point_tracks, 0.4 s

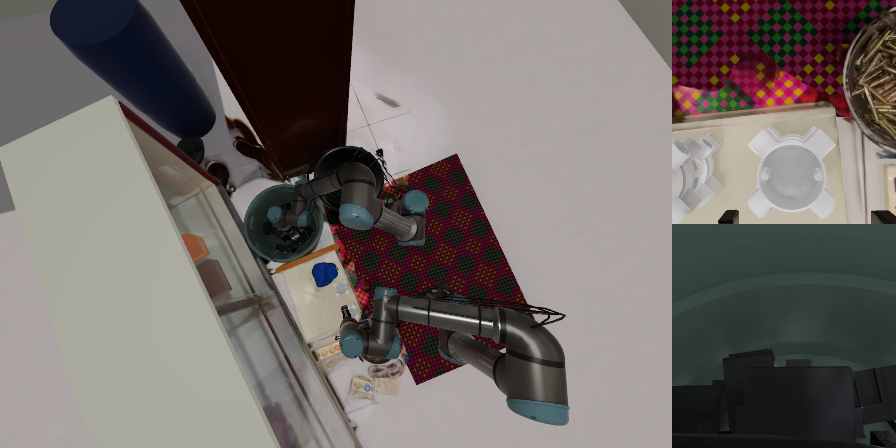R -234 65 1362, 16 36 92, -78 62 -11, 80. L 56 422 1025, 2 15 99, 29 95 -15, 76. Camera 1459, -1 -22 -98
0: (289.0, 227.9, 1.252)
1: (302.9, 229.7, 1.368)
2: (289.3, 240.4, 1.357)
10: (349.5, 327.3, 0.907)
11: (351.8, 330.5, 1.018)
12: (345.4, 308.6, 1.033)

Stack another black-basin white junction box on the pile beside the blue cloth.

0: (289.1, 217.3, 1.187)
1: (303.4, 219.7, 1.304)
2: (289.3, 231.2, 1.292)
10: (349.5, 327.3, 0.907)
11: (351.8, 330.6, 1.018)
12: (345.4, 308.6, 1.033)
